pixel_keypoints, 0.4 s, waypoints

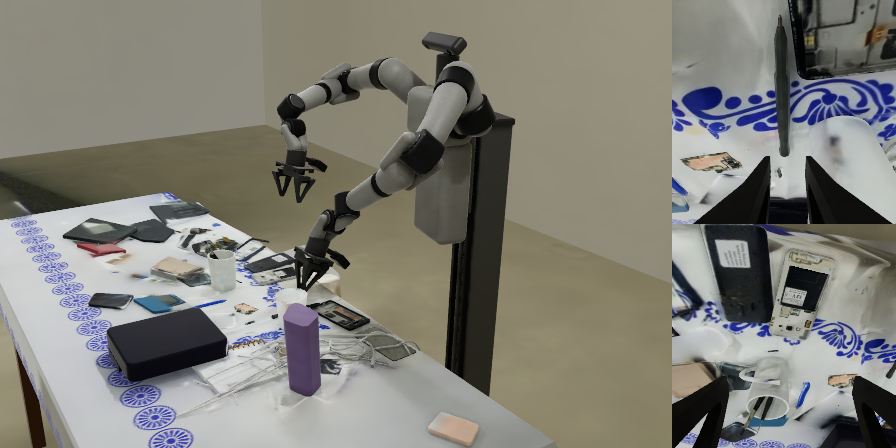R -130 -82 2071, -15 96 22, 68 27 -69, 74. L -86 162 1874, -33 94 10, 56 28 -78, 20. Camera 865, 0 -94 -34

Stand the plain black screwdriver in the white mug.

R461396500444452501467465499 L484535502472604500463594504
